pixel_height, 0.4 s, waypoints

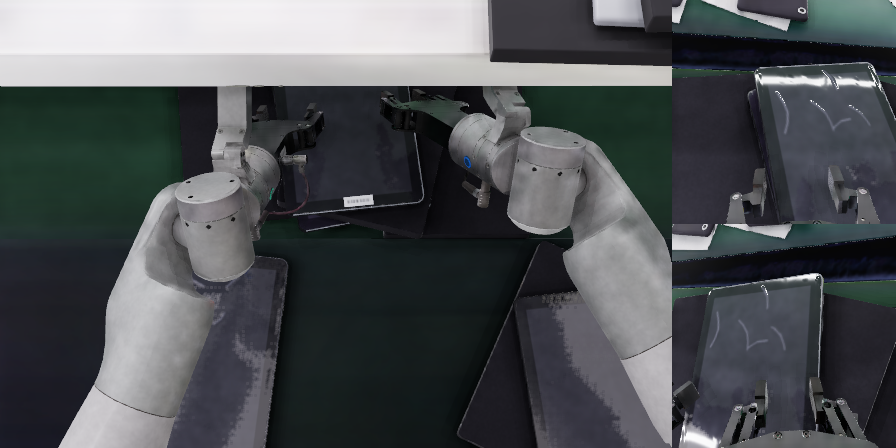R 78 993 465, -44 65 62, 89 39 23, 35. L -56 997 448, 20 66 73, 97 -23 -6, 51. Camera 1098, 0 95 31, 100 0 0

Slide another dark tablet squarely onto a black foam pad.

R414095100500500498499 L286111099500499501499
